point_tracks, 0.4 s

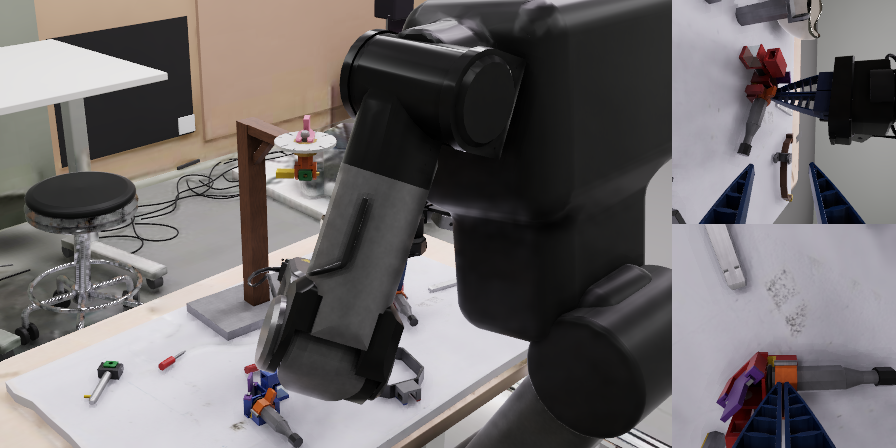R 107 104 1596, 0 91 41, 26 39 -88, 2. L 59 102 1442, 36 -1 93, 23 -97 -10, 39. Camera 768, 0 -92 -40
0: (399.3, 220.7, 1.547)
1: (395.3, 281.0, 1.605)
2: (399.3, 286.6, 1.586)
10: (347.4, 295.3, 1.330)
11: (378.1, 270.9, 1.439)
12: (369.1, 306.9, 1.445)

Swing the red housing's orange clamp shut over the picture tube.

0: (399.4, 212.1, 1.541)
1: (395.7, 273.0, 1.599)
2: (399.7, 278.6, 1.579)
10: (347.5, 295.2, 1.330)
11: (378.2, 271.1, 1.439)
12: (369.3, 306.6, 1.445)
